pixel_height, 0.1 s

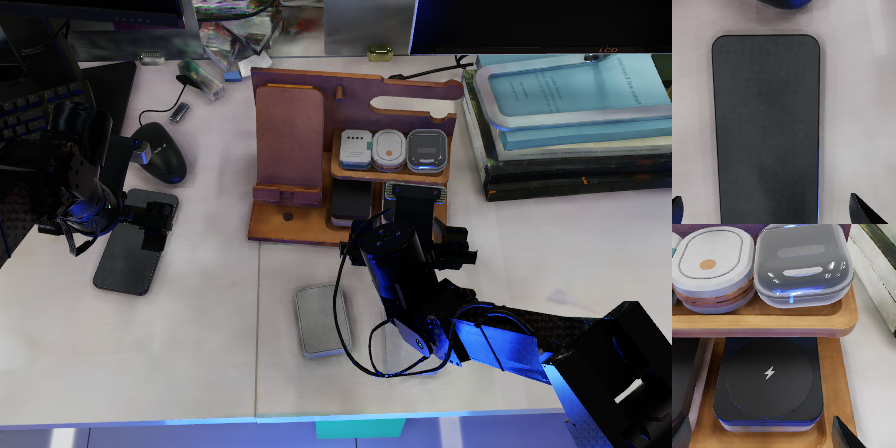R 99 805 455, 7 49 87, 100 0 -8, 74. L -273 784 430, 4 97 26, 98 0 -18, 87. Camera 854, 1 87 49, 100 -1 0

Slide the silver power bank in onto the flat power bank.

R396250052499496500499 L122231069500500500501
